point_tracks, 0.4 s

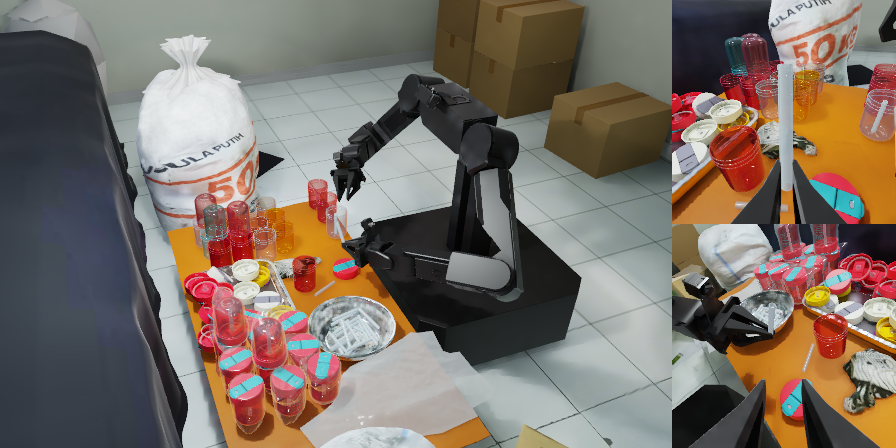R 24 -83 1943, -18 83 -52, -91 6 40, 27. L 30 63 1863, -78 -18 59, 61 -40 68, 8. Camera 1268, 0 -83 -56
0: (349.9, 167.1, 2.005)
1: (350.6, 196.7, 1.933)
2: (336.7, 197.9, 1.952)
10: (379.0, 253.5, 1.792)
11: (348.7, 243.1, 1.873)
12: (343.1, 247.0, 1.854)

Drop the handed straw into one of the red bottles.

0: (350.9, 170.0, 1.993)
1: (352.3, 199.6, 1.919)
2: (337.9, 201.0, 1.939)
10: (380.4, 251.0, 1.825)
11: (350.2, 238.0, 1.901)
12: (345.0, 242.0, 1.883)
